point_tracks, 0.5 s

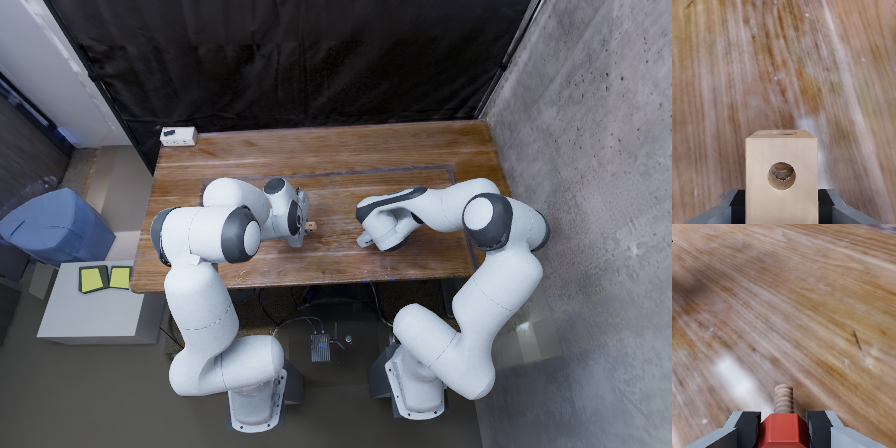R 126 20 1318, -45 18 87, 66 -60 46, 25. L -115 11 1304, 25 45 86, -12 89 -43, 29. Camera 1221, 0 -46 -89
0: (388.2, 223.3, 1.213)
1: (366.0, 232.9, 1.307)
2: (373.3, 225.7, 1.328)
10: (293.5, 211.5, 1.201)
11: (304.0, 232.9, 1.293)
12: (306.0, 221.0, 1.314)

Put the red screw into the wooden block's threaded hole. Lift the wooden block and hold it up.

0: (386.5, 188.9, 1.116)
1: (373.3, 211.1, 1.212)
2: (381.3, 207.3, 1.225)
10: (295.4, 211.3, 1.189)
11: (320.5, 228.1, 1.258)
12: (321.1, 218.4, 1.275)
